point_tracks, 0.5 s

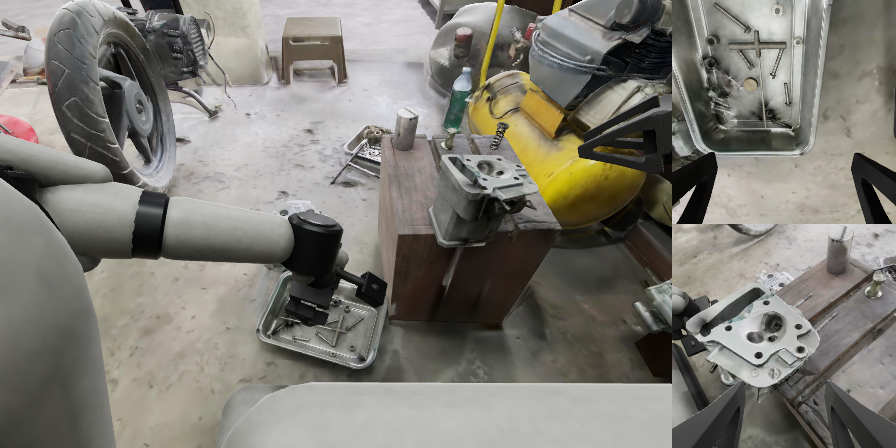R 321 -101 416, -70 5 71, 61 -47 64, 49. L -36 137 597, -10 65 75, -28 71 -65, 86. Base. Camera 723, -1 -68 -73
0: (743.0, 116.0, 0.331)
1: (589.1, 152.6, 0.394)
2: (595.4, 135.0, 0.438)
10: (320.3, 262.7, 0.507)
11: (305.9, 326.8, 0.563)
12: (325.0, 276.3, 0.632)
base: (0.000, 0.000, 0.000)

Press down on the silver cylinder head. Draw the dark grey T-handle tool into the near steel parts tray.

done
